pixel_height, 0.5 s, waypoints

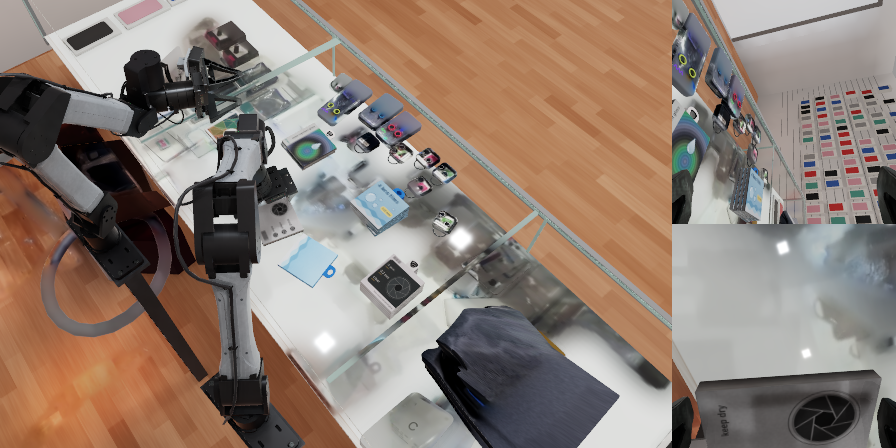R -156 1075 692, 9 99 11, 91 -12 40, 97. L -217 906 879, 95 12 28, 17 -97 -16, 97. Camera 1099, 0 86 51, 100 0 0

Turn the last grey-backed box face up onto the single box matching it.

R269205024501507502501 L235089193500500500501
